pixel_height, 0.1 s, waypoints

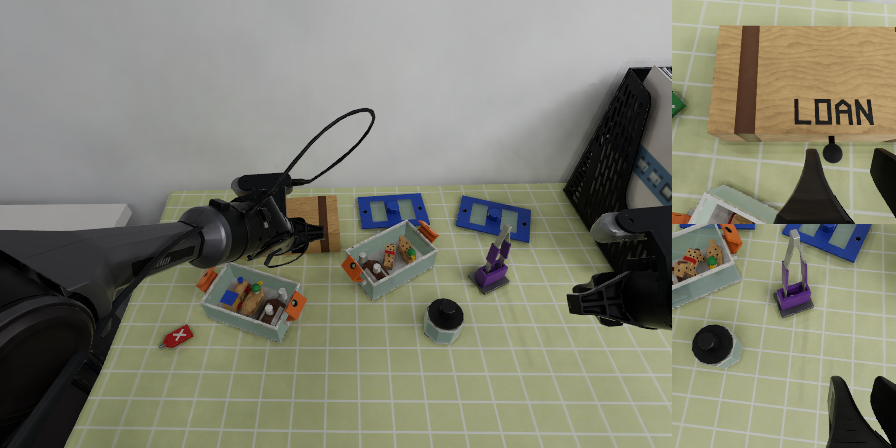R 296 401 244, -6 82 56, 100 0 9, 21. L -107 488 415, -4 81 59, 100 0 6, 36. Camera 567, -2 74 67, 100 3 0

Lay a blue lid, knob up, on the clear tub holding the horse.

R560267167501500500501 L274237110501500500502
